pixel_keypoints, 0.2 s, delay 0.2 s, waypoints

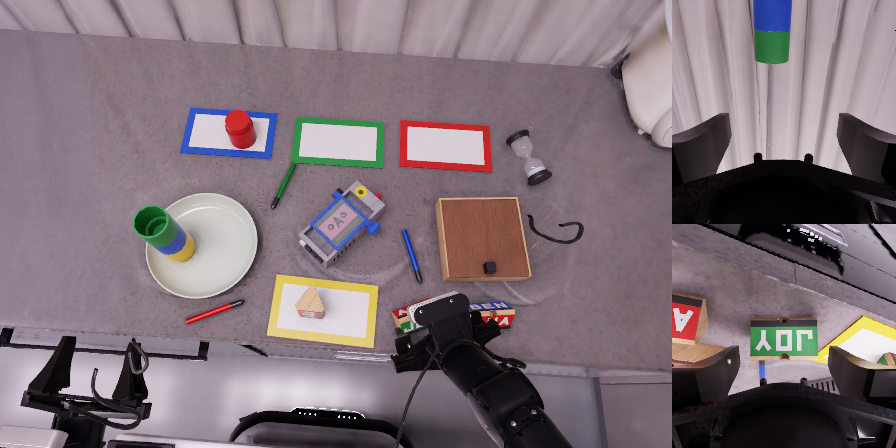R 147 165 693, -18 -15 97, -94 30 -13, 86. L -318 168 580, 10 -96 28, -99 -8 7, 86. Camera 762, 1 -35 -94

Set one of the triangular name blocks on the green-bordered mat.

R614690556611628546554659547
